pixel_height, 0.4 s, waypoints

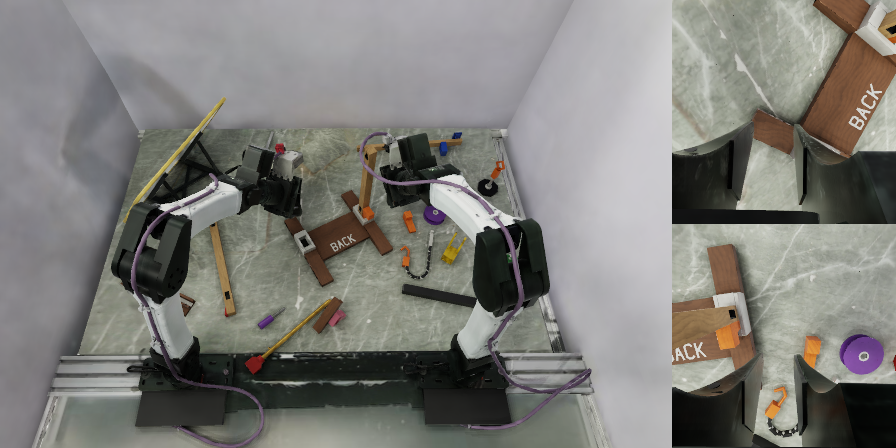R 161 847 587, -21 80 56, 93 -1 36, 29. L -100 886 579, 51 73 46, 82 -25 -52, 39. Camera 963, 1 86 51, 100 -1 0

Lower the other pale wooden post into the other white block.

R405202091449506482500 L266223057461473515501
